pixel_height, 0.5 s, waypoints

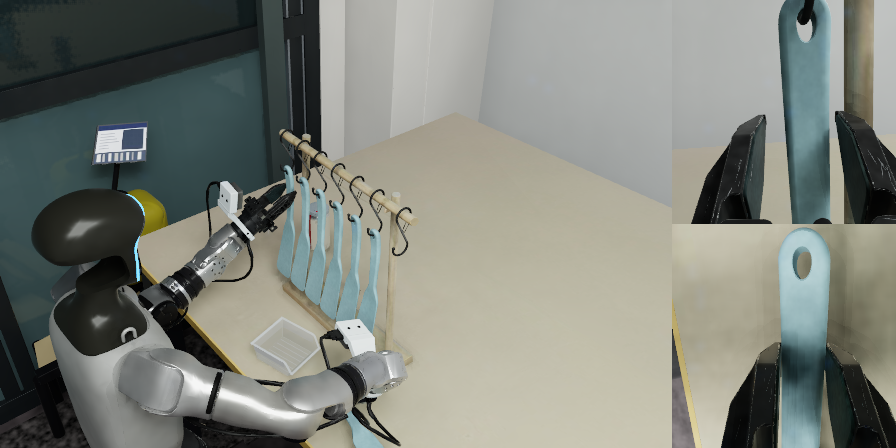R 6 919 796, -44 80 42, 87 25 43, 20. L -99 707 1140, 75 -48 45, 51 -1 -86, 33. Camera 957, 0 57 82, 100 0 0

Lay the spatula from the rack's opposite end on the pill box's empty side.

R341396035499501499480 L288190253501500500499
